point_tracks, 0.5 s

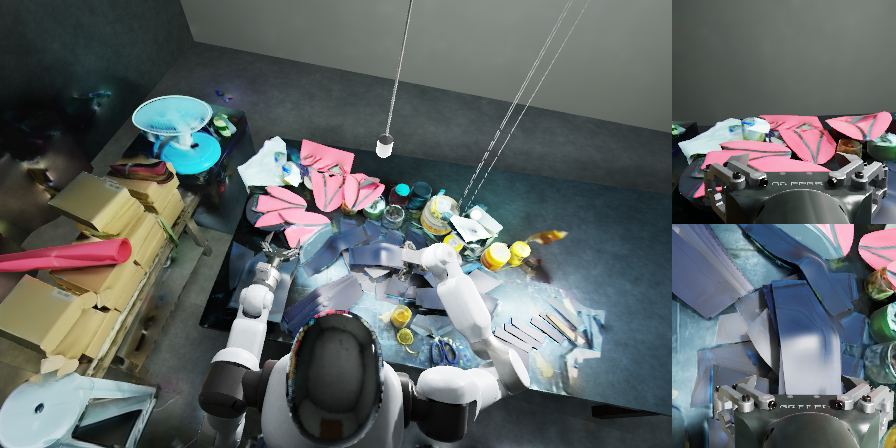R 232 142 1350, -28 11 95, 21 -96 17, 101. L -182 39 1313, 22 -69 69, 97 21 -10, 102. Camera 1346, 1 -52 -86
0: (412.2, 261.0, 1.236)
1: (394.0, 277.0, 1.340)
2: (399.8, 245.8, 1.360)
10: (275.8, 259.0, 1.230)
11: (302.6, 238.2, 1.307)
12: (271.1, 231.0, 1.319)

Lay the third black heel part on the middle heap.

0: (400.3, 271.0, 1.213)
1: (382.7, 289.6, 1.310)
2: (381.4, 256.6, 1.333)
